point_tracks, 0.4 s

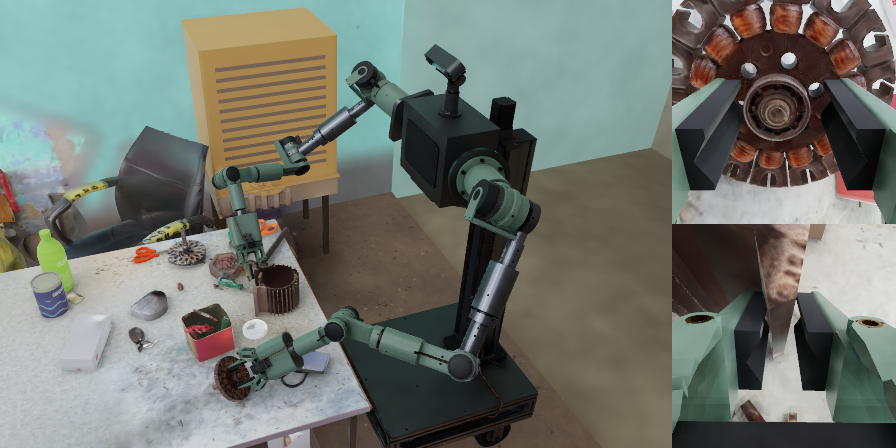R -259 161 2030, 24 97 -6, -92 21 -32, 13. L -259 401 1674, -78 43 45, -46 -89 6, 40. Base. Camera 1343, 0 -83 -56
0: (246.8, 237.8, 2.037)
1: (260.3, 272.8, 2.035)
2: (250.3, 275.2, 2.025)
10: (271.4, 359.8, 1.620)
11: (233.1, 364.9, 1.676)
12: (243.3, 385.4, 1.672)
base: (0.000, 0.000, 0.000)

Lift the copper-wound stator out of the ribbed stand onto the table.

0: (246.8, 237.8, 2.037)
1: (258.3, 273.3, 2.033)
2: (252.3, 274.7, 2.027)
10: (281.8, 350.1, 1.595)
11: (239.6, 349.3, 1.652)
12: (255.8, 382.3, 1.646)
